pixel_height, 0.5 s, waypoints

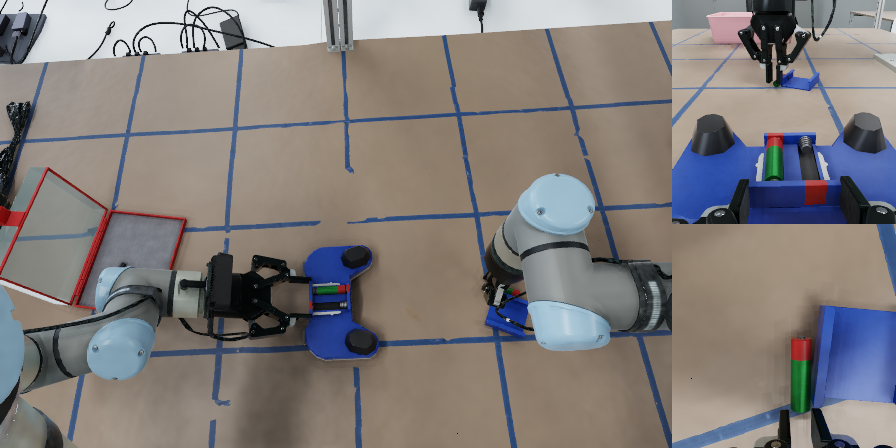R 226 798 244, 0 100 0, -30 0 -95, 18. L -94 773 214, 95 31 3, 4 0 -100, 62. Camera 823, -5 91 42, 100 6 0

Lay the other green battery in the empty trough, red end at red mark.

R493285018500500500499 L307298050500500500460
